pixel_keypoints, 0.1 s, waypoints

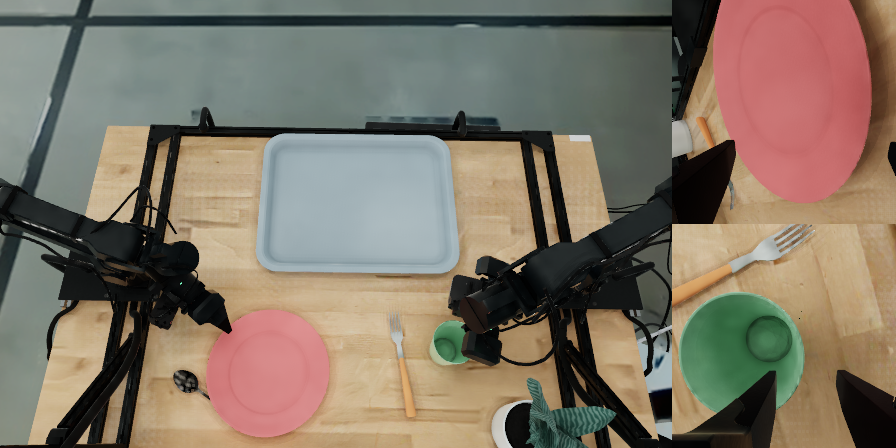R 247 176 913, -26 41 88, 29 -83 47, 31. L -229 194 968, 55 73 41, -52 -8 85, 80. Camera 1043, 0 -40 -92

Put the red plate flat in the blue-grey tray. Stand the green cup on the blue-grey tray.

R664616501629659503633625500 L345586501378638502393659500
